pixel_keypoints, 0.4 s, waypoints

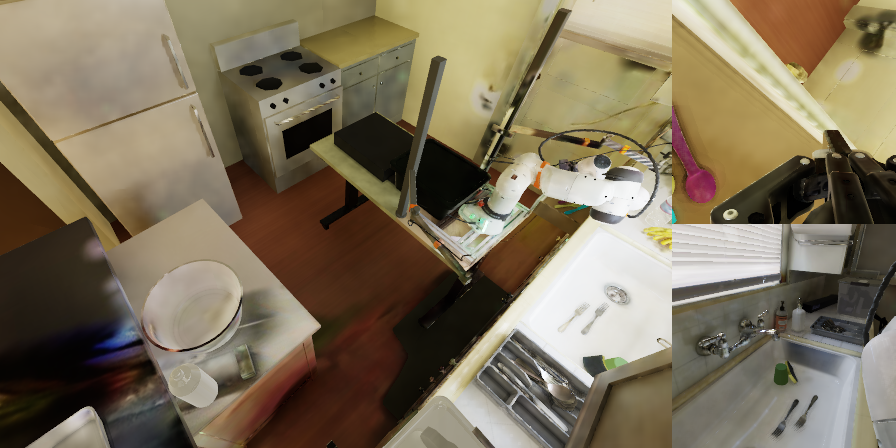R 1300 -272 1773, 24 3 97, 0 -100 3, 0. Camera 1348, 0 -62 -78

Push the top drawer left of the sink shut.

R729416527718424526719421525
